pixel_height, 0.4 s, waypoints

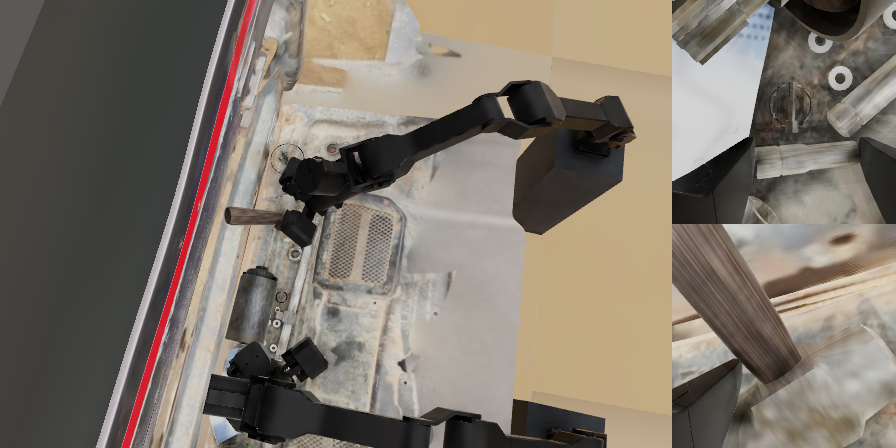R -96 963 297, -70 71 -11, 26 40 88, 69. L -112 982 0, -13 95 28, 81 -6 59, 48. Camera 1036, 0 96 27, 100 0 0

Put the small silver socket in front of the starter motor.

R296207088501500499515 L275376073500499500515
